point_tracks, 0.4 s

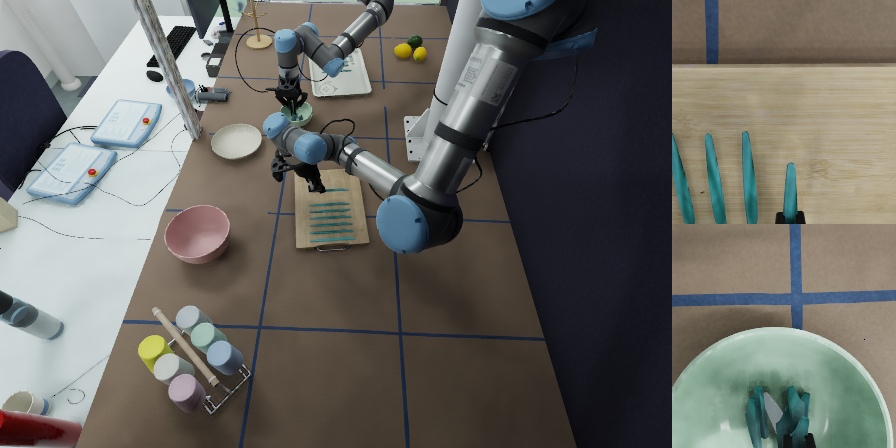R -180 -477 1487, 0 56 83, -100 -4 3, 11. L -51 -121 1215, 37 50 78, -8 -82 56, 9. Camera 994, 0 -57 -82
0: (290.5, 86.0, 1.388)
1: (297.1, 111.4, 1.486)
2: (289.9, 111.1, 1.487)
10: (306.2, 167.4, 1.121)
11: (321.1, 185.9, 1.223)
12: (321.6, 192.3, 1.207)

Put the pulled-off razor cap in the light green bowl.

0: (290.3, 86.0, 1.387)
1: (295.6, 111.3, 1.485)
2: (290.9, 111.1, 1.486)
10: (305.6, 168.2, 1.120)
11: (320.9, 187.7, 1.219)
12: (321.2, 192.2, 1.207)
